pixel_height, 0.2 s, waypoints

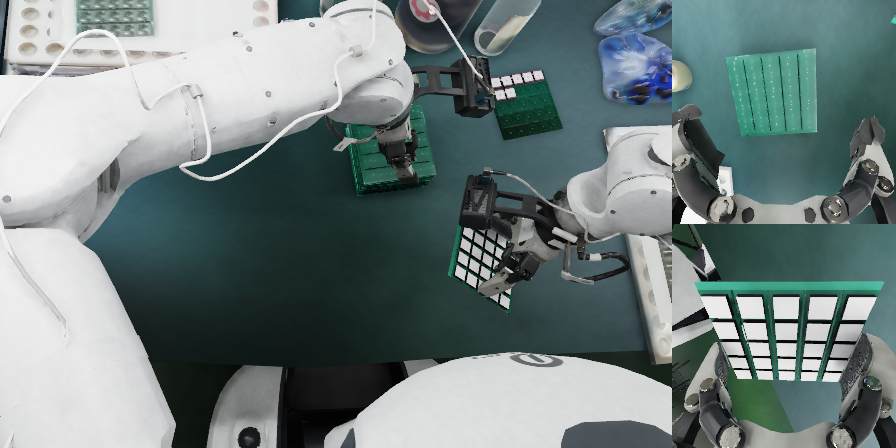R 315 753 132, -40 89 -21, 32 36 88, 106. L 192 711 297, 42 90 9, 10 5 -99, 120. Camera 859, 13 97 23, 99 -13 0

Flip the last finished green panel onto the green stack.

R487234140484519525486 L406142168506507470501
